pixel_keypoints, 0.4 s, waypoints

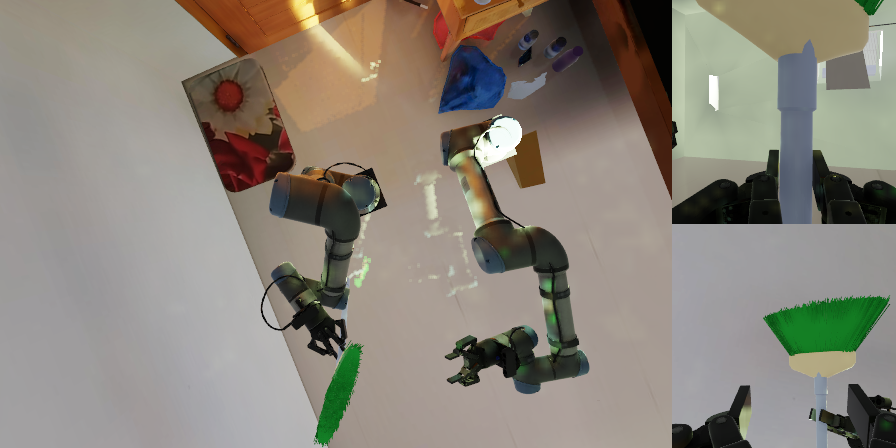R 320 409 1255, -88 19 -43, -12 -98 -18, 66. L 18 383 1292, 59 78 -22, -77 62 12, 24. Camera 2140, -9 4 -100

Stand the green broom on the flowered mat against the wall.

R644696500614735499611697501 L443574498445635493452633496
